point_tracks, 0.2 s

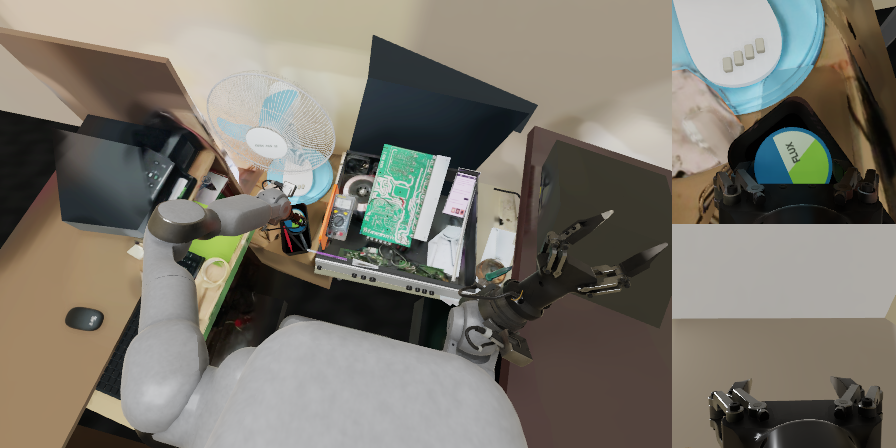R 382 9 435, 42 -63 -65, 88 46 12, 88. L -159 -18 1316, 11 14 98, 91 38 -16, 80. Camera 1028, 0 -37 -93
0: (555.4, 280.1, 0.513)
1: (601.4, 211.5, 0.428)
2: (666.5, 250.1, 0.441)
10: (287.0, 214.1, 1.198)
11: (306.5, 224.3, 1.308)
12: (283.4, 214.5, 1.324)

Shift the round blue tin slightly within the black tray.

0: (555.4, 280.2, 0.513)
1: (601.3, 211.5, 0.428)
2: (666.4, 250.1, 0.441)
10: (288.2, 209.9, 1.197)
11: (305.3, 221.8, 1.308)
12: (284.7, 213.1, 1.321)
